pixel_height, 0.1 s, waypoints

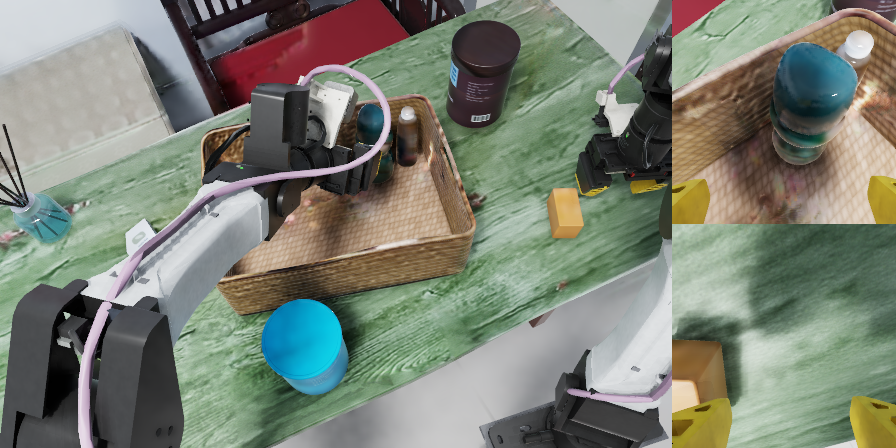R 337 653 399, -1 100 -2, 100 1 1, 57. L -57 563 435, 36 63 68, 89 -4 -45, 78. Camera 710, -10 87 48, 99 11 0

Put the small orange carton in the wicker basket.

R582192069503506501501 L341149146500500500501
